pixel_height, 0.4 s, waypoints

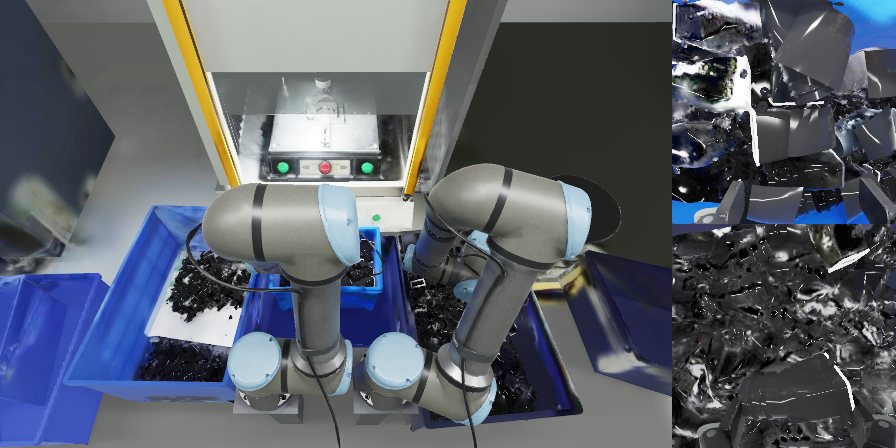R 389 1172 506, 0 100 0, 100 0 0, 77. L -39 1101 534, -1 100 1, 99 1 17, 87. Camera 1441, 0 84 55, 100 0 0

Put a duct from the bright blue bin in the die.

R454288279499500500511 L324275315500500500500
